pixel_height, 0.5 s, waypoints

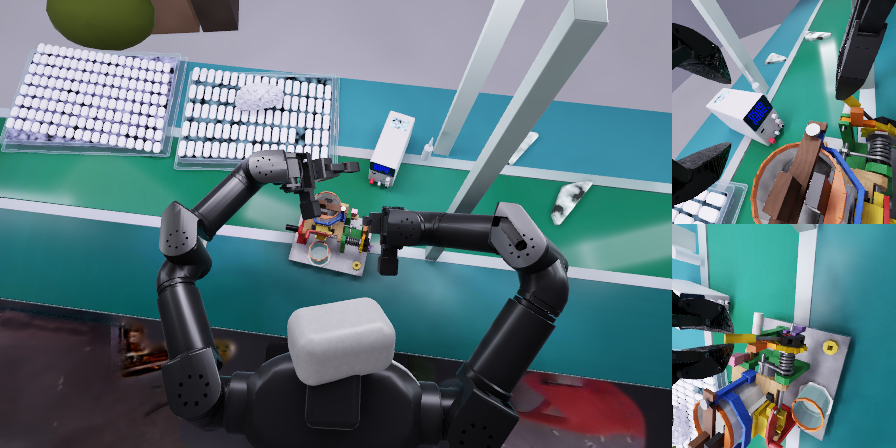R 102 1206 441, -17 90 39, -98 -17 -2, 13. L 36 1157 578, 64 70 33, -76 64 10, 75. Camera 1389, 0 94 34, 100 0 0

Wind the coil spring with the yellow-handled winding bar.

R371225190520485502487 L349171232500500500501
